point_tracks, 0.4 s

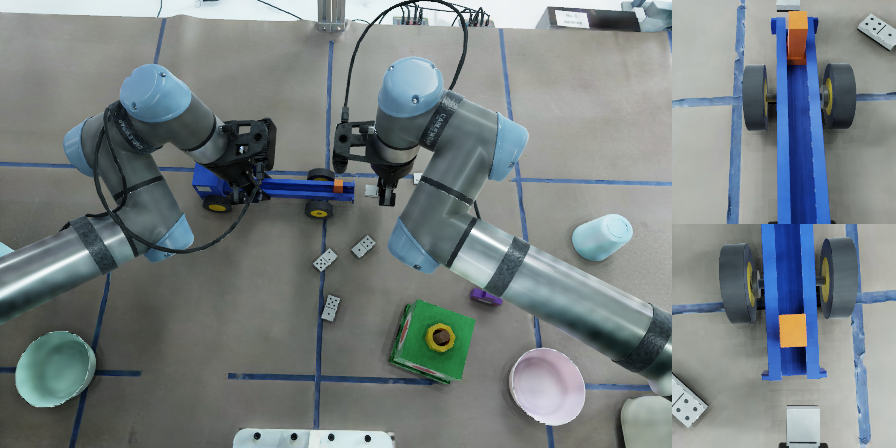R 91 -65 831, -1 35 94, 10 -93 35, 21. L -139 -70 840, 33 33 88, -4 94 -34, 33. Camera 807, 1 -35 -94
0: (391.9, 159.5, 0.719)
1: (383.2, 200.0, 0.824)
2: (384.5, 180.3, 0.839)
10: (229.8, 158.8, 0.734)
11: (262.7, 200.4, 0.831)
12: (265.3, 175.1, 0.849)

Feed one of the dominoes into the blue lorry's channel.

0: (389.5, 159.1, 0.718)
1: (381.8, 194.5, 0.827)
2: (381.8, 185.0, 0.834)
10: (229.9, 158.7, 0.734)
11: (263.5, 192.4, 0.836)
12: (264.5, 182.9, 0.843)
